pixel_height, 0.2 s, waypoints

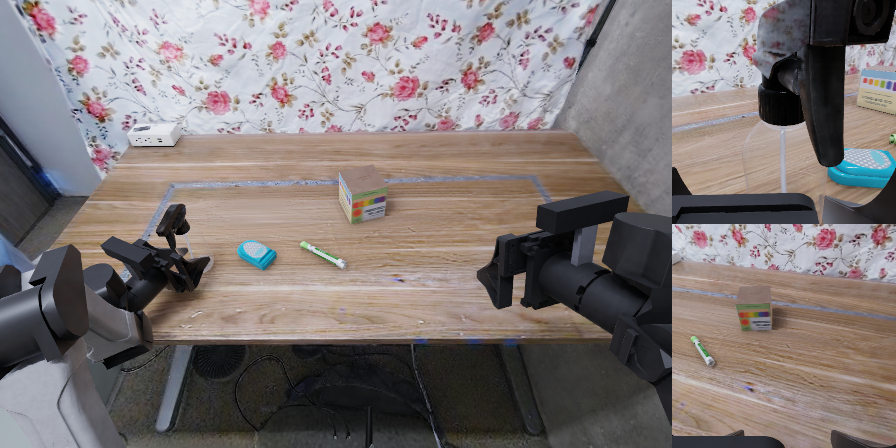R 248 419 301, -24 44 87, 96 1 27, 74. L -319 578 462, 42 2 91, 91 0 -42, 56. Camera 615, -1 72 69, 100 2 0

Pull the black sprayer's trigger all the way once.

L195259031497500499459
